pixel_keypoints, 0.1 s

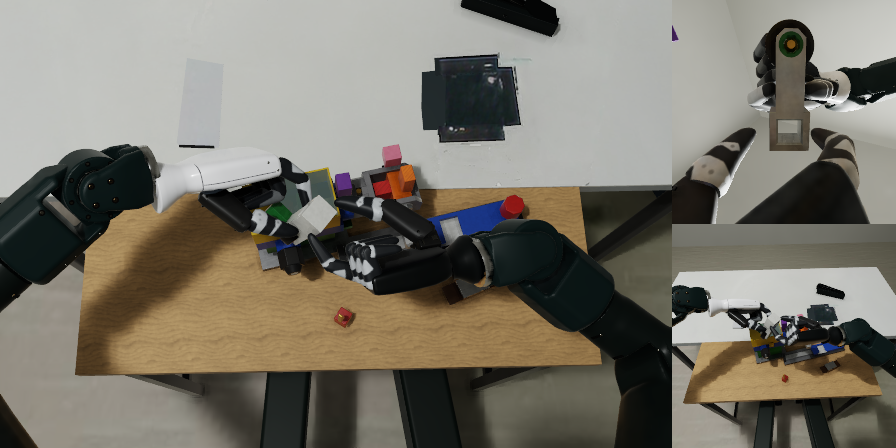R -10 -4 772, -82 -57 7, -54 73 -41, 44, tips 9 65 189, 25 127 188, 7 87 132, -14 98 127, -34 112 121. L -39 -2 801, 78 60 21, 47 -76 45, 21, tips 11 103 181, 1 134 195, 15 94 146, 37 102 140, 57 114 131. Camera 1017, 0 -29 -96

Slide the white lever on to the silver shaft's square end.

R572585503499458504465528501t500501500i500500500r500500500 L382401500470489494462508506i500500500
